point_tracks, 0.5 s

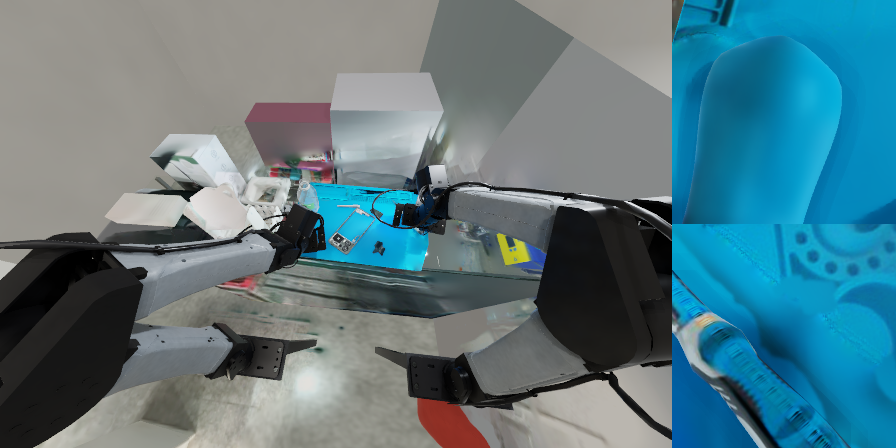R 252 -4 615, 10 17 98, 97 20 -13, 98. L -103 44 604, 0 -6 100, 99 -10 -1, 98. Camera 550, -4 -52 -86
0: (426.8, 214.5, 0.497)
1: (394.7, 219.0, 0.623)
2: (431.7, 226.4, 0.607)
10: (295.9, 244.0, 0.485)
11: (322.2, 235.9, 0.604)
12: (285.7, 239.7, 0.605)

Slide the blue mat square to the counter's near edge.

0: (416.2, 211.7, 0.497)
1: (383.1, 217.1, 0.618)
2: (419.0, 223.9, 0.613)
10: (298.1, 242.2, 0.474)
11: (330.0, 234.6, 0.583)
12: (294.1, 238.9, 0.602)
